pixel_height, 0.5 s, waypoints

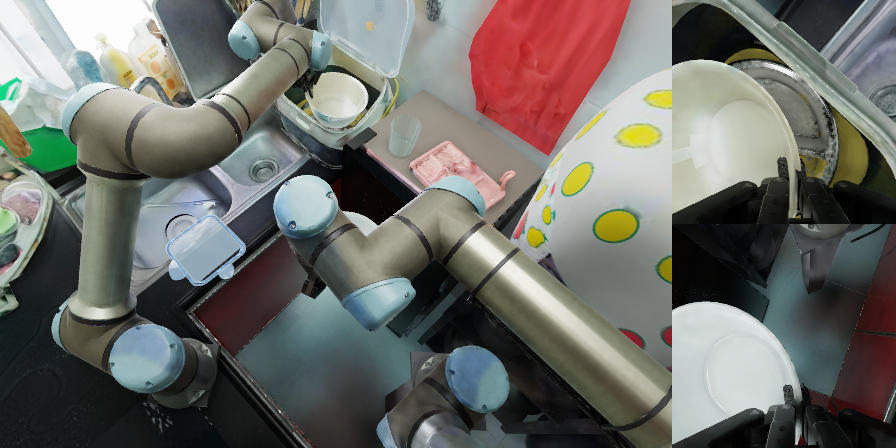R -8 689 270, 7 99 11, -44 13 -89, 6. L -71 798 879, 25 97 -2, -97 25 5, 7. Camera 970, 1 88 48, 100 -1 0

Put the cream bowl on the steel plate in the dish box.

R328274281500500500494 L312098146500500500494
